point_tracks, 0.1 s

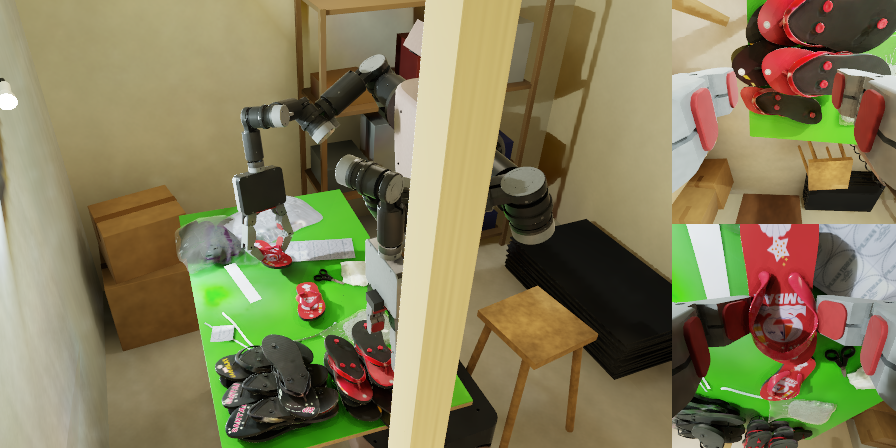R -198 92 1739, 11 93 35, 80 -29 52, 38. L 115 273 1287, 4 82 57, -35 -53 77, 105. Camera 1120, 0 -83 -56
0: (264.4, 217.4, 1.697)
1: (262.0, 257.5, 1.724)
2: (278.6, 251.4, 1.754)
10: (388.4, 306.6, 1.218)
11: (376.1, 327.5, 1.335)
12: (399.6, 366.1, 1.239)

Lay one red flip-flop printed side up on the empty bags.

0: (263.9, 213.5, 1.689)
1: (266.8, 252.0, 1.725)
2: (273.2, 249.7, 1.736)
10: (388.3, 306.7, 1.218)
11: (376.0, 327.4, 1.336)
12: (399.7, 366.3, 1.238)
